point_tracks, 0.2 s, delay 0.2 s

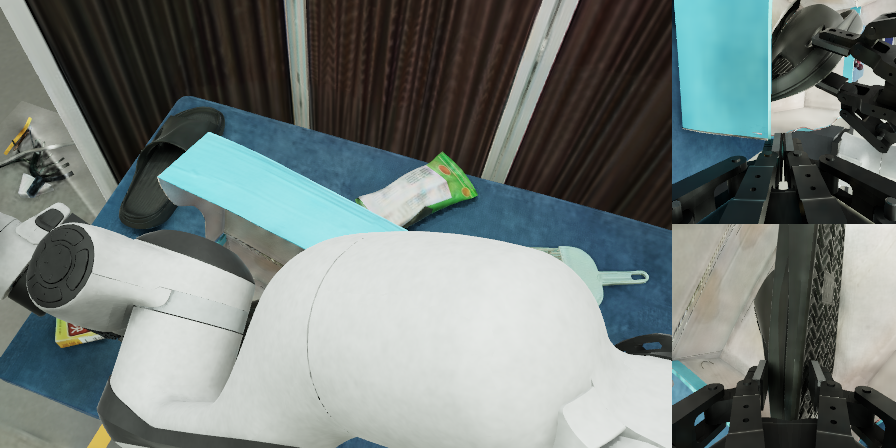R -161 123 793, 18 28 94, 1 96 -28, 30. L -259 149 783, 77 59 26, 49 -27 -83, 1. Camera 859, 0 -54 -84
0: (172.6, 304.5, 0.680)
1: (213.8, 299.2, 0.800)
2: (212.0, 337.9, 0.786)
10: (53.0, 287.0, 0.752)
11: (137.2, 338.4, 0.775)
12: (133.6, 340.3, 0.792)

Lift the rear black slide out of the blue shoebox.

0: (159.0, 286.9, 0.630)
1: (203.1, 296.8, 0.746)
2: (202.8, 313.3, 0.740)
10: (57.3, 284.6, 0.763)
11: (141.0, 334.1, 0.787)
12: (137.6, 336.0, 0.803)
